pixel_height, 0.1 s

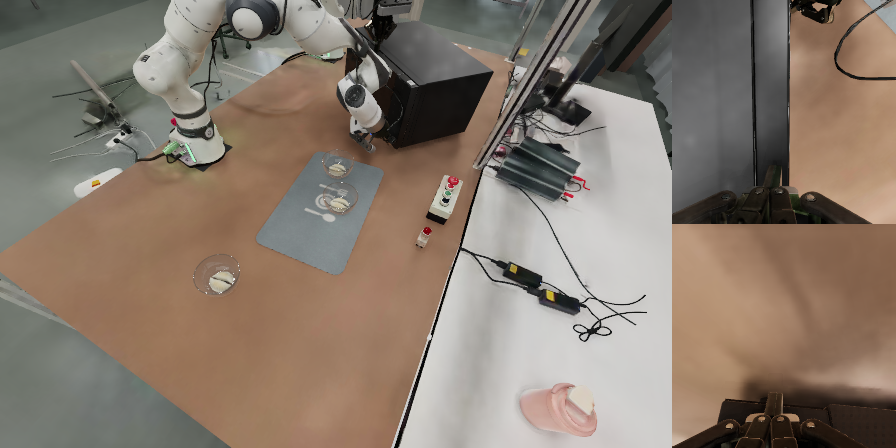R 265 732 974, 50 77 40, -63 0 78, 0. L 188 468 1193, 0 100 0, -91 0 -41, 0. Camera 772, 5 80 59, 100 -6 0

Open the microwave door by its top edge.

R389142040500500500499 L377048304500500500501
